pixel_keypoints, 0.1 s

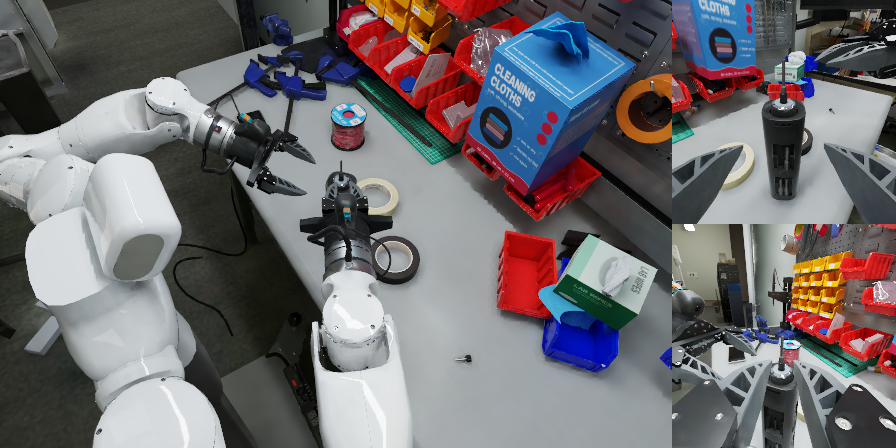R 13 -66 781, -3 -71 71, 100 -2 1, 19. L -58 -94 873, 90 41 11, -28 77 -57, 73. Camera 830, 0 -60 -80

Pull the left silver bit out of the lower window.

R510518499494445499519444499 L414390503462456502478404506
